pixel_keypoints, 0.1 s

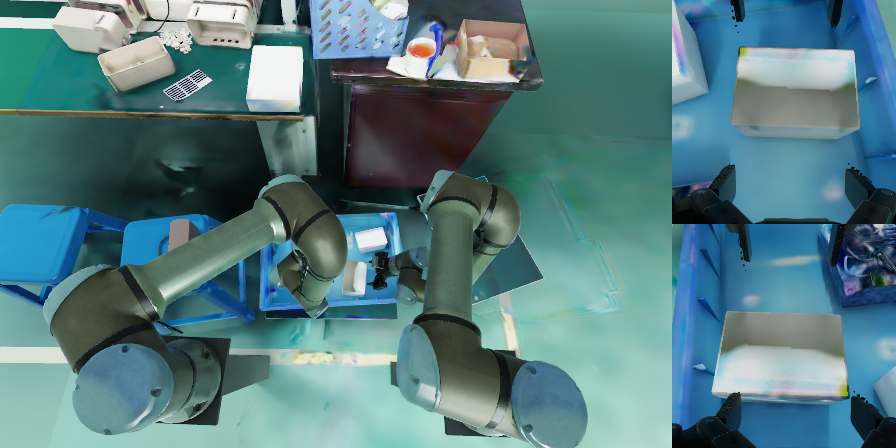R 141 205 1336, -48 29 83, 9 -92 38, 88. L -13 193 1334, 31 38 87, -9 92 -38, 88. Camera 1522, 2 -38 -92

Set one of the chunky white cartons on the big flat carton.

R552568499534593500535559497 L488558501497590500499552500
